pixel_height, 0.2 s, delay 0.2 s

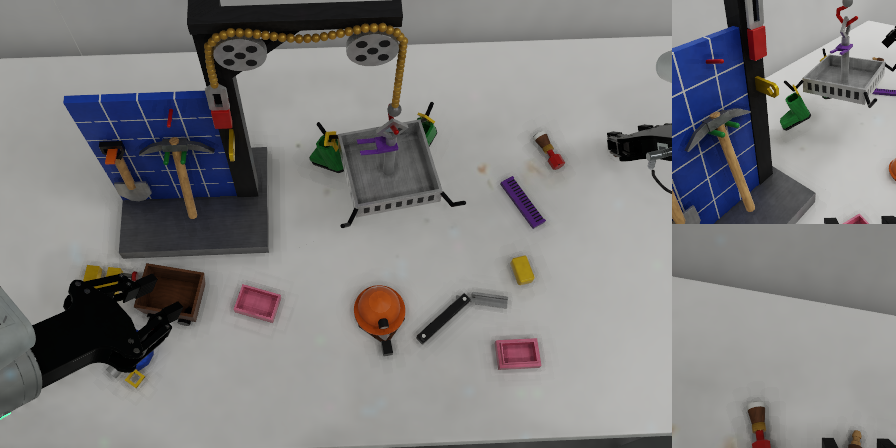R 326 724 415, -12 83 55, 97 -1 24, 29. L -164 651 205, 58 59 56, 69 0 -72, 30. Camera 794, 0 92 40, 100 0 0

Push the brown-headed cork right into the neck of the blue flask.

R633159042488527500499 L154301142500500500499
